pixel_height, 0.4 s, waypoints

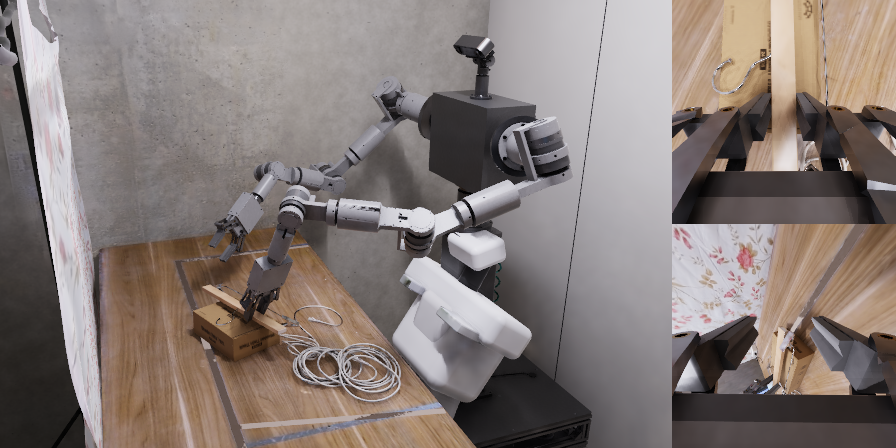R -356 740 1783, -47 55 -69, 31 84 45, 58. L -214 794 1498, -32 88 34, 74 0 67, 27. Camera 891, 0 34 94, 100 0 0

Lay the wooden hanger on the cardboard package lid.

R219253150500499500502 L255315088500500500519
